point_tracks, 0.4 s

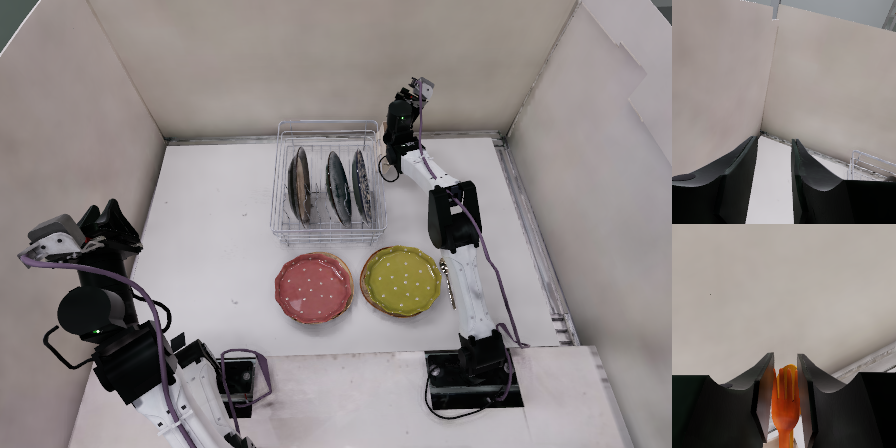R 204 -356 1113, 33 -81 49, 90 42 8, 20. L -366 -23 600, -36 -91 21, 93 -36 0, 27. Camera 968, -1 -52 -86
0: (395.5, 129.8, 1.054)
1: (400.0, 98.4, 1.112)
2: (412.3, 104.6, 1.115)
10: (120.7, 281.4, 0.575)
11: (116.1, 203.8, 0.600)
12: (88.4, 214.6, 0.600)

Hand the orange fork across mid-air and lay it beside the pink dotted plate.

0: (401.5, 122.7, 1.032)
1: (410.0, 91.4, 1.085)
2: (416.2, 94.7, 1.087)
10: (139.9, 250.8, 0.618)
11: (159.0, 177.7, 0.637)
12: (129.2, 182.8, 0.652)
